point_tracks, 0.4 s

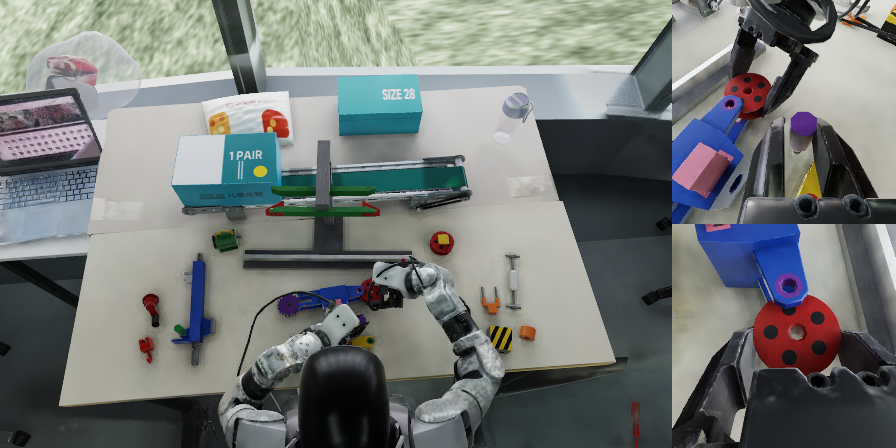R 85 154 1081, -67 24 70, 11 -90 42, 53. L 56 202 997, 71 -23 67, 58 72 -37, 15. Camera 1063, -2 -45 -90
0: (415.5, 283.9, 0.997)
1: (372.5, 307.9, 1.066)
2: (375.0, 276.7, 1.096)
10: (321.0, 343.6, 0.917)
11: (368.2, 327.6, 0.991)
12: (357.9, 314.0, 1.004)

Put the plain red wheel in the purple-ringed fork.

0: (411.0, 283.1, 1.000)
1: (368.8, 298.8, 1.076)
2: (370.0, 284.9, 1.090)
10: (320.9, 343.5, 0.917)
11: (365.8, 324.4, 0.993)
12: (360.0, 316.8, 1.001)
